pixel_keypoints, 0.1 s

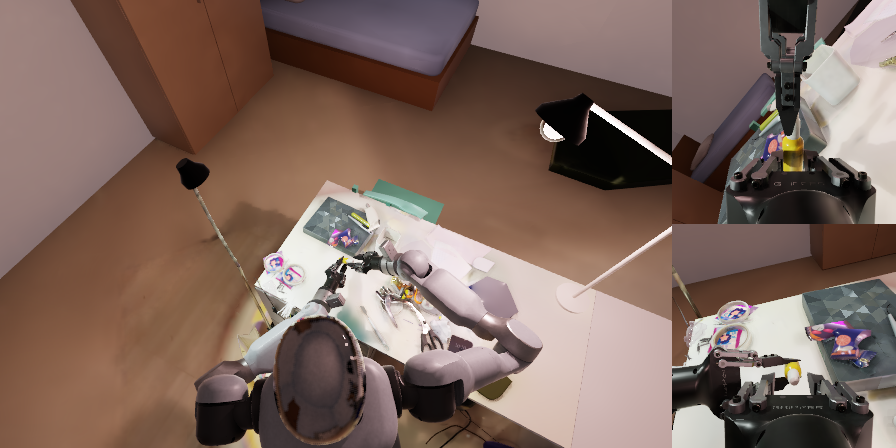R 58 139 1368, -62 2 78, 63 -58 52, 39. L 32 142 1415, 36 -58 73, 52 77 37, 24. Camera 1352, -2 -53 -84

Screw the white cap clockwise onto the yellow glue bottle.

R546559474517565474529547478 L496586499510558495507553503
